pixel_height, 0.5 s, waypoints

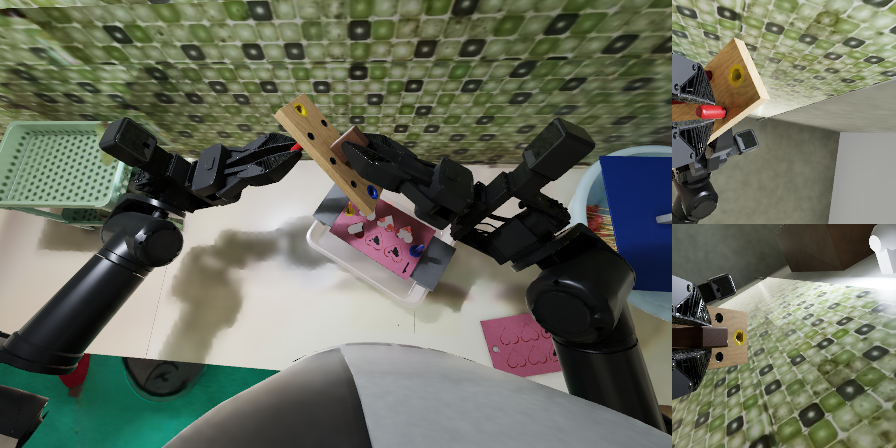R 3 301 192, -87 -17 46, 33 50 80, 18. L -79 311 191, 94 -34 8, 2 -17 -99, 12. Camera 607, -6 96 26, 100 6 0

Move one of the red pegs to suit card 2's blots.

R353144306500500500482 L298169272500500500488
